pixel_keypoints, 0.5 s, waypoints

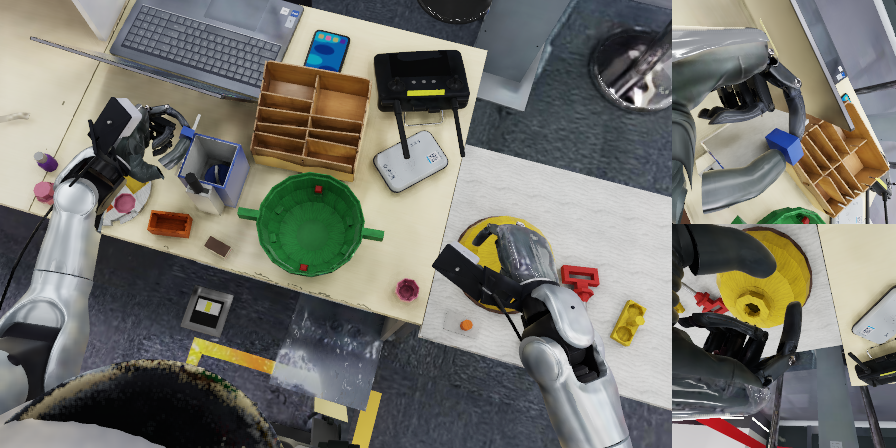R 222 51 844, -33 17 93, 8 -98 20, 29, tips 66 128 79, 21 157 113, 8 114 53, -11 115 52, -33 111 53. L -244 -148 872, 98 3 20, 0 98 -18, 14, tips 43 -116 87, 16 -134 112, -6 -101 57, -21 -103 55, -45 -99 55. Camera 1002, 0 -29 -96

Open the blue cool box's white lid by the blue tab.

R691533500640573499641523501t500500500i500500500 L260369567319360502321343502i500501500
